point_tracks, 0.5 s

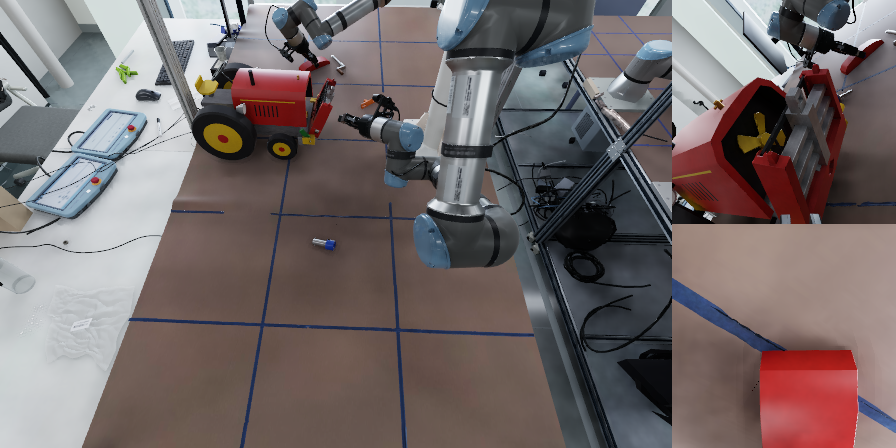R -113 -821 1752, 41 24 88, -59 -67 46, 49. L 25 -364 1198, -64 -37 67, 69 12 72, 16. Camera 1009, 0 -56 -83
0: (302.1, 46.8, 1.646)
1: (317.6, 66.2, 1.736)
2: (310.0, 60.1, 1.767)
10: (367.3, 126.0, 1.117)
11: (346.7, 121.4, 1.211)
12: (339.8, 117.9, 1.185)

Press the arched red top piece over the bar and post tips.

0: (301.7, 40.2, 1.617)
1: (315.1, 58.5, 1.716)
2: (312.0, 56.0, 1.729)
10: (365.1, 127.4, 1.113)
11: (346.0, 121.5, 1.208)
12: (338.6, 118.4, 1.183)
